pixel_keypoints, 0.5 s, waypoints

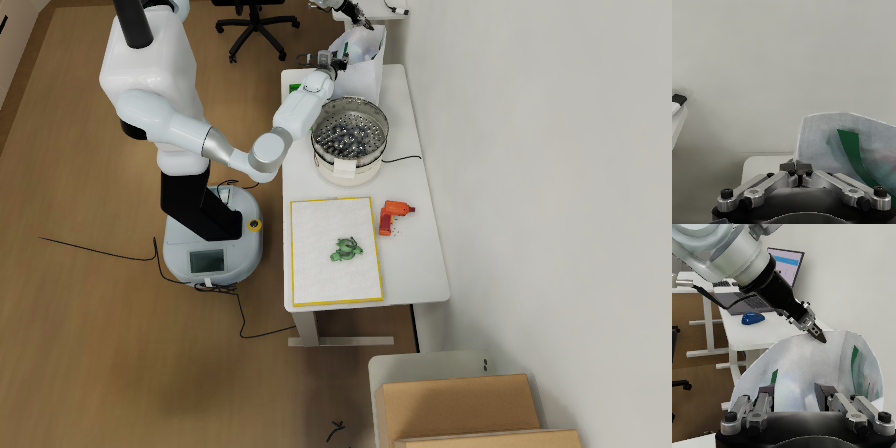R 22 -645 1534, 28 -68 68, 96 24 -15, 41. L 148 -796 1656, 73 25 64, 6 90 -42, 3. Camera 1415, 0 -45 -89

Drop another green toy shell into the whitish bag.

R510314426503312449517307451 L516184500536210501536207498
